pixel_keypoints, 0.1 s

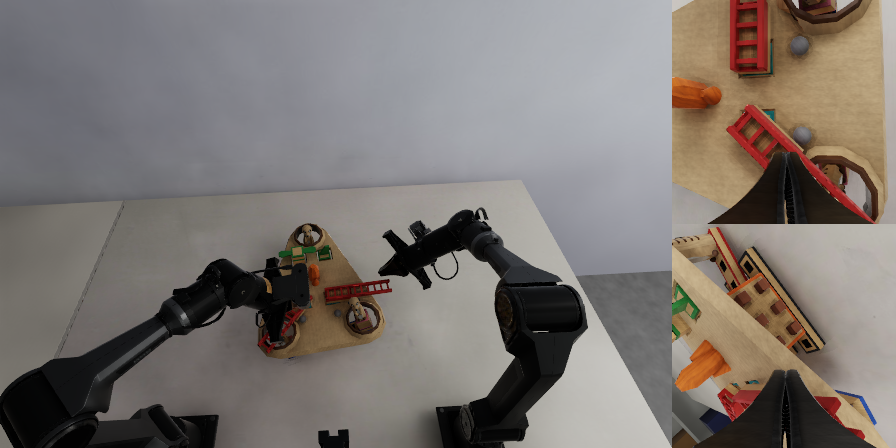R 119 112 848, -68 42 60, 62 77 15, 0. L -93 171 738, 36 36 86, 12 90 -43, 0. Camera 887, -3 -62 -79

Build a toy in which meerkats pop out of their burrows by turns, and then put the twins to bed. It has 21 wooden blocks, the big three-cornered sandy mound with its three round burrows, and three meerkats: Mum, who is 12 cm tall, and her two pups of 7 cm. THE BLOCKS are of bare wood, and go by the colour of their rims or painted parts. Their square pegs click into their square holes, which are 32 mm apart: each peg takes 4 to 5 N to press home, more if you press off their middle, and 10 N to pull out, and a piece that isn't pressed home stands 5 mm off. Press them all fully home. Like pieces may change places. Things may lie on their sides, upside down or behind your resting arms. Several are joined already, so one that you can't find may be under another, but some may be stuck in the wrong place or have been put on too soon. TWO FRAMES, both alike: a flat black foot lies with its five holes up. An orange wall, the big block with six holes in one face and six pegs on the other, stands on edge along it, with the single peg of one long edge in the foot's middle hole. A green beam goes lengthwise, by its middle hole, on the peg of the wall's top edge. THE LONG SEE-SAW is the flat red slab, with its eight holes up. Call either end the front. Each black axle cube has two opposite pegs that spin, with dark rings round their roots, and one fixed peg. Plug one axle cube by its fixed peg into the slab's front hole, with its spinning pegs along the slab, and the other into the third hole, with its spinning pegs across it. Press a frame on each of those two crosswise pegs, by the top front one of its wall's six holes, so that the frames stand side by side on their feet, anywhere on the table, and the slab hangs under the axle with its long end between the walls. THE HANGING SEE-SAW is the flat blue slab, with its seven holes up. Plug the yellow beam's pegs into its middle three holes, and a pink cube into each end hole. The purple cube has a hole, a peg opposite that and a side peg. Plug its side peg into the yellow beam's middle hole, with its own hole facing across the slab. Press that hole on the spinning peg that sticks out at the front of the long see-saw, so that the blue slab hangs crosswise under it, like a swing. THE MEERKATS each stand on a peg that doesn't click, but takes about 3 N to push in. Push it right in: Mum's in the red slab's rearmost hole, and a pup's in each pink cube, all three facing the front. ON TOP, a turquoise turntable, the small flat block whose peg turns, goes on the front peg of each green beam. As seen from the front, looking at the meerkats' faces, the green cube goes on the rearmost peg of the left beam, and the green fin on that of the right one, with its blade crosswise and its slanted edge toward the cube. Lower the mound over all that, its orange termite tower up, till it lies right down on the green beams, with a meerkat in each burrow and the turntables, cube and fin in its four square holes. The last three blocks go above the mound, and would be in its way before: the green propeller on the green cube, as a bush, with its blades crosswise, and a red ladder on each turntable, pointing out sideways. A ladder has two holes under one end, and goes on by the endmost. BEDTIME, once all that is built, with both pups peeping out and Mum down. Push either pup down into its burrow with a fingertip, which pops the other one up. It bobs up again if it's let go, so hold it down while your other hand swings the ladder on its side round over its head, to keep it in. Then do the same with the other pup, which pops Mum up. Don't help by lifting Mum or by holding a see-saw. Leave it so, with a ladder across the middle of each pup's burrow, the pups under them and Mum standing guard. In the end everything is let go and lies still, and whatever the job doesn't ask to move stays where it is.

R589543506546566503551575503 L445599493470620500470606498
